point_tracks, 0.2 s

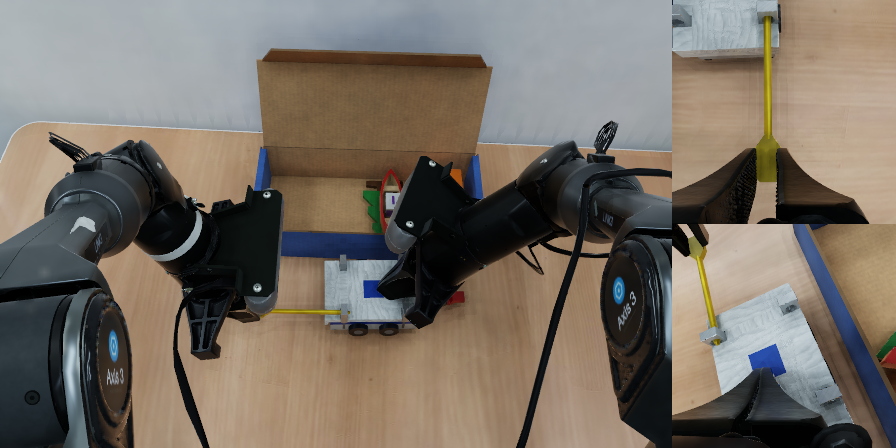R 58 68 681, -62 44 65, 32 -61 72, 0. L -92 87 664, 33 53 78, -1 83 -56, 15. Camera 655, 0 -56 -83
0: (474.0, 240.0, 0.603)
1: (387.1, 292.8, 0.674)
2: (392.0, 280.2, 0.688)
10: (191.3, 250.1, 0.570)
11: (247.3, 321.3, 0.654)
12: (250.2, 291.5, 0.674)

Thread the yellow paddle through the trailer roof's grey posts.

0: (474.0, 240.0, 0.603)
1: (387.2, 292.9, 0.674)
2: (392.0, 280.3, 0.688)
10: (204.1, 253.1, 0.571)
11: (260.4, 316.5, 0.660)
12: (261.5, 299.4, 0.671)
